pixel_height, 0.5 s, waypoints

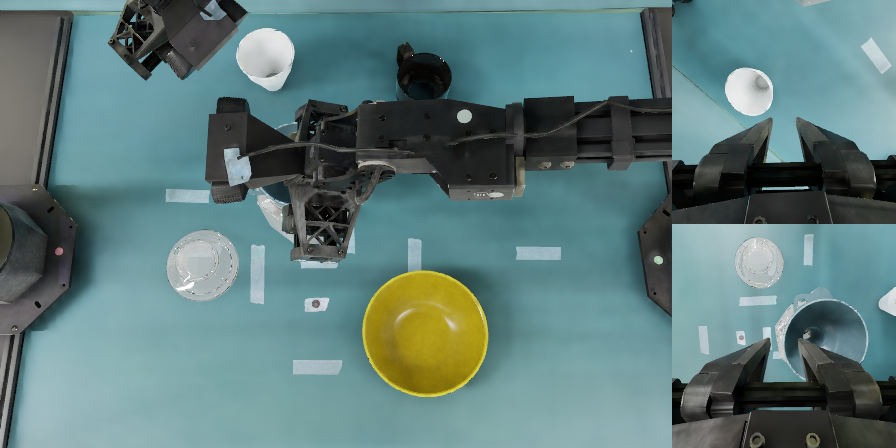R -70 604 200, -41 91 6, 2 -6 100, 29. L -185 625 403, 21 98 3, -71 17 -68, 25. Camera 779, -4 96 28, 100 4 0

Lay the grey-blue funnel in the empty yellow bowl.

R300206158500500496501 L202040174502499497501
